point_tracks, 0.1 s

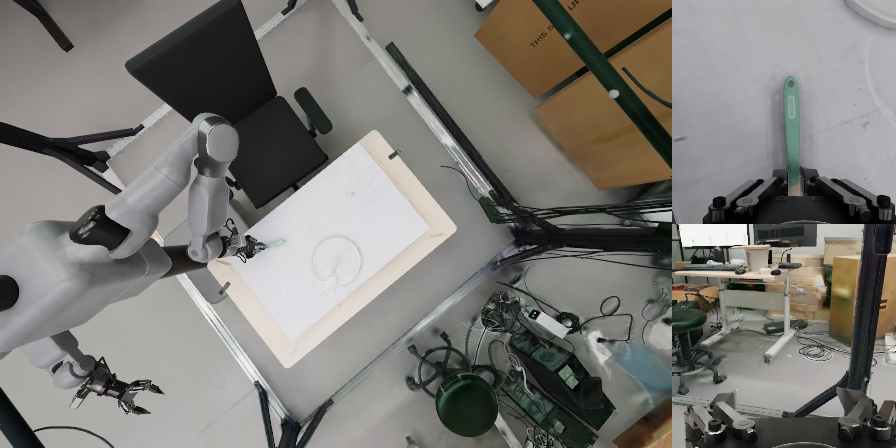R -694 690 930, 78 56 28, -58 81 -2, 88. L -307 99 1051, 39 8 92, 28 94 -21, 10. Camera 1073, -1 -4 -100
0: (124.1, 391.5, 0.897)
1: (164.2, 391.6, 0.931)
2: (147.6, 414.7, 0.929)
10: (245.1, 246.9, 0.941)
11: (266.2, 250.2, 1.048)
12: (264.6, 243.5, 1.054)

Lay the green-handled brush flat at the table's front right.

10: (245.5, 247.2, 0.946)
11: (266.3, 249.3, 1.053)
12: (265.2, 245.0, 1.058)
